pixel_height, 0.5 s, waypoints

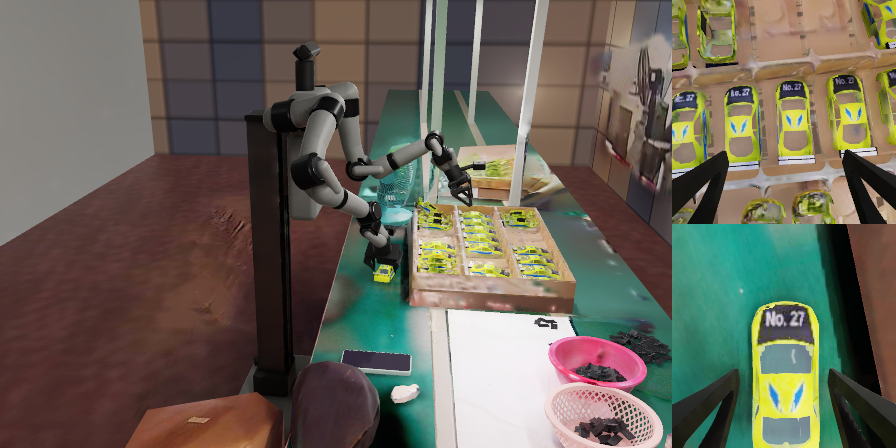R 158 817 1817, 14 90 41, 95 0 -31, 68. L 467 659 2053, 53 84 -13, -22 0 -97, 89. Base. Camera 843, 0 34 94, 100 0 0

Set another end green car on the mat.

R389246106501513502501 L469199184500500500500 B500500501
